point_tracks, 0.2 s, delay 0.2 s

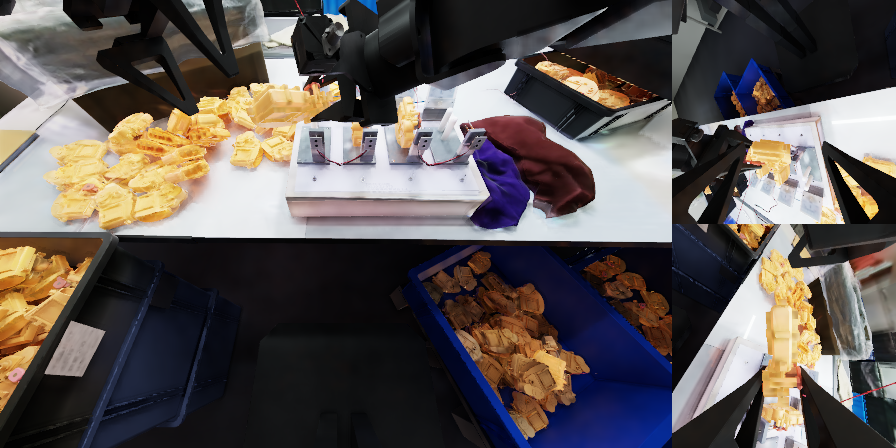R -25 -155 273, -75 -1 66, -22 -94 -26, 34. L -134 -140 215, 47 70 53, -80 8 60, 87. Base. Camera 935, 0 -50 -86
0: (407.5, 53.5, 0.194)
1: (321.5, 124.8, 0.280)
2: (311.2, 79.1, 0.266)
10: (67.5, -92.0, 0.151)
11: (183.5, 107.1, 0.247)
12: (229.6, 56.2, 0.183)
base: (0.000, 0.000, 0.000)

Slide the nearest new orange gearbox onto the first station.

0: (380.8, 31.9, 0.182)
1: (310.6, 105.0, 0.280)
2: (314.0, 78.3, 0.280)
10: (-44.8, -83.0, 0.137)
11: (139.3, 117.2, 0.242)
12: (179.6, 59.5, 0.184)
base: (0.000, 0.000, 0.001)
